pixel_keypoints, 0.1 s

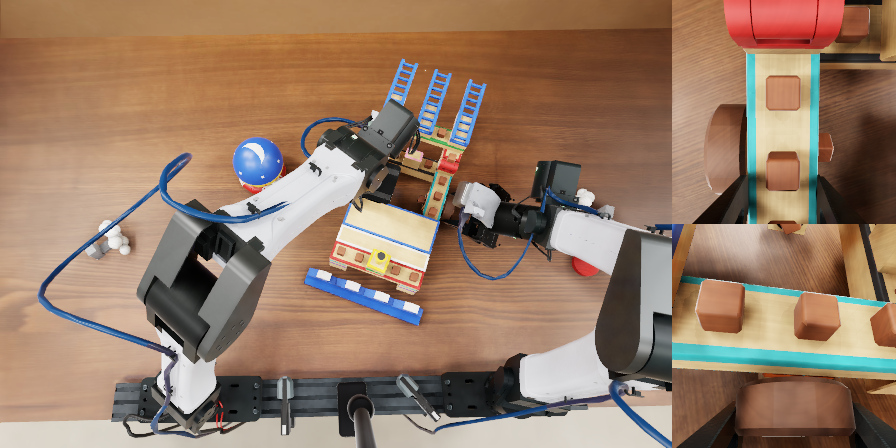R 217 -27 788, -67 -18 72, 33 -94 8, 51. L 58 -78 763, 13 -1 99, 94 32 -11, 31. Camera 780, 0 -30 -95

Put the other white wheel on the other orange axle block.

R673501500611490504616468496 L527425504536438506525433501
